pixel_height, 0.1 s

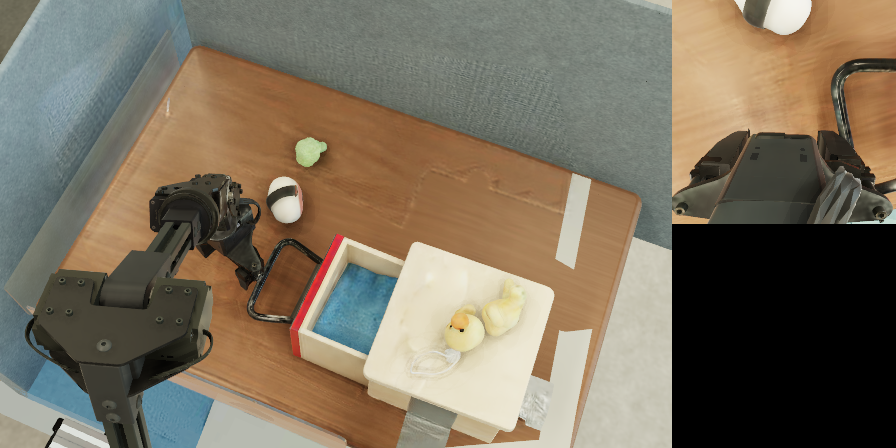R -116 840 367, -2 100 0, 77 1 -64, 50. Camera 871, 0 90 44, 100 0 0

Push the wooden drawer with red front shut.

R257275032499503499501
